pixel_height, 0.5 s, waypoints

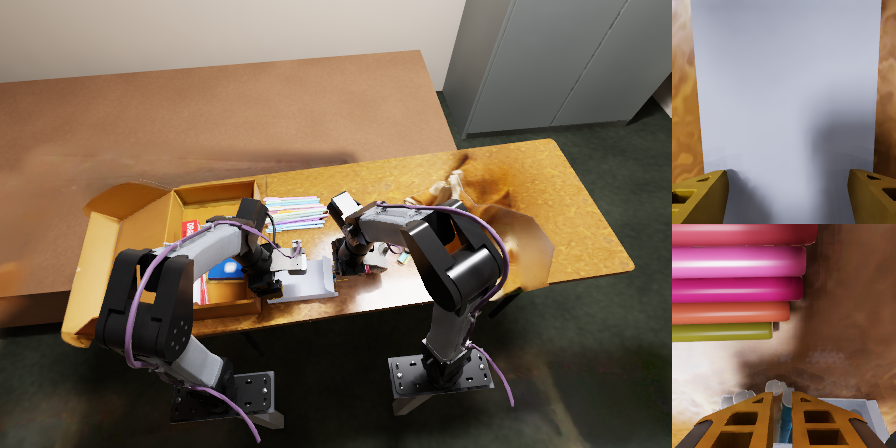R -9 833 384, -30 95 -4, 16 0 -99, 5. L -155 813 361, 31 95 3, 9 0 -100, 60. Camera 854, -2 85 53, 100 2 0

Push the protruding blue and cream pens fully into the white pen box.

R338272018498502501499 L279279038499500501501
